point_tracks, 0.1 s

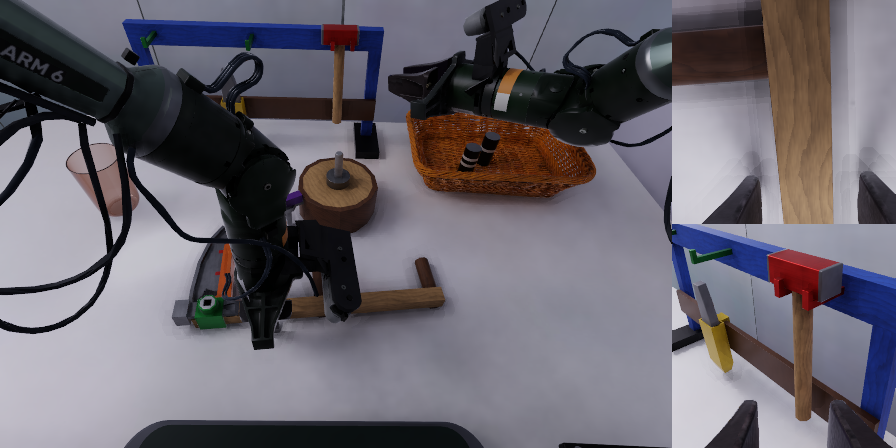R 95 -201 505, -75 -35 57, 65 -54 53, 29. L -80 106 460, -3 68 73, 10 73 -68, 42. Camera 439, 3 -65 -76
0: (490.4, 91.4, 0.437)
1: (394.8, 85.1, 0.492)
2: (414.5, 73.4, 0.518)
10: (261.5, 246.9, 0.372)
11: (272.0, 330.8, 0.438)
12: (272.9, 286.9, 0.481)

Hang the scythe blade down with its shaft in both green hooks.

0: (490.5, 91.3, 0.437)
1: (394.6, 85.1, 0.492)
2: (414.7, 73.2, 0.518)
10: (261.6, 246.9, 0.372)
11: (272.1, 328.9, 0.440)
12: (273.0, 288.4, 0.479)
